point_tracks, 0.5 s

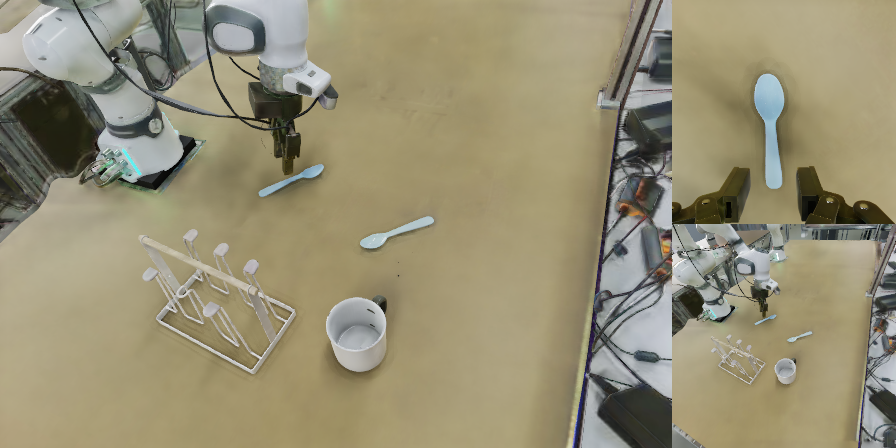R -114 -137 1036, -8 71 70, 38 67 -64, 40. Camera 750, -12 -65 -75
0: (283.3, 112.0, 0.953)
1: (279.2, 152.8, 1.055)
2: (287.8, 168.9, 1.017)

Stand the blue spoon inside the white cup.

0: (285.4, 126.2, 0.982)
1: (281.1, 164.6, 1.085)
2: (289.8, 180.7, 1.046)
